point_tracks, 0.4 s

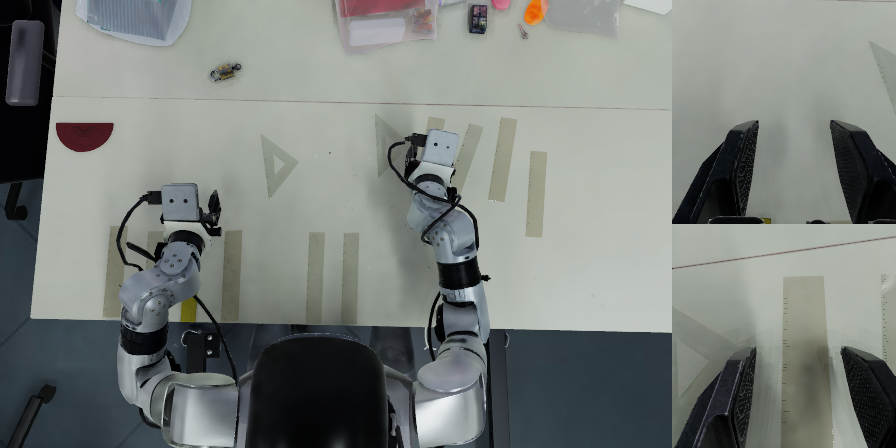R 166 -132 862, 15 -66 74, 98 20 -1, 48. L -222 -46 798, -1 -68 73, 100 0 2, 41. Camera 857, 2 -14 -99
0: (429.1, 190.6, 0.774)
1: (410.6, 145.9, 0.863)
2: (448.2, 153.6, 0.862)
10: (185.4, 248.2, 0.710)
11: (219.7, 195.8, 0.799)
12: (182.2, 195.8, 0.798)

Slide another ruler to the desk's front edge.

0: (432.2, 187.5, 0.769)
1: (414.5, 141.0, 0.856)
2: (452.3, 149.4, 0.855)
10: (185.3, 248.1, 0.710)
11: (219.9, 195.7, 0.799)
12: (181.9, 195.7, 0.798)
